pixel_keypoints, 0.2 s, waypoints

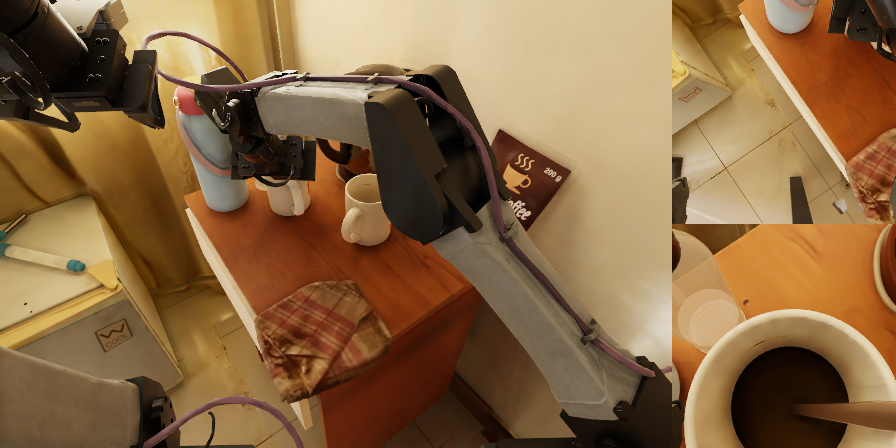R -98 -100 713, 9 10 99, 100 3 -9, 90. L -237 -111 418, 3 32 95, 100 -3 -2, 89. Camera 510, -3 -72 -69

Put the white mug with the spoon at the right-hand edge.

R433396520420424515478426518 L192214500331342500227347500
